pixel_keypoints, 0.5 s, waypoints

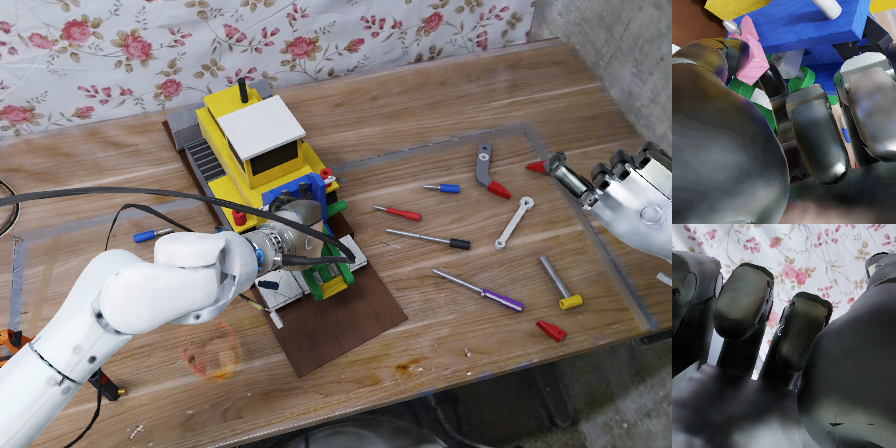R 282 -65 684, -41 -33 85, 65 55 53, 35, tips 50 -131 244, 52 -177 243, 48 -134 149, 70 -130 139, 78 -143 115. L -90 26 872, -34 -8 94, 86 -42 28, 10, tips -21 146 234, -23 164 234, -7 147 143, 14 148 139, 24 161 123. Camera 893, 0 -56 -83

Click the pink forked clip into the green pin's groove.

R823463500723397498744440501t500499500i500500500 L460540514444521511433529514
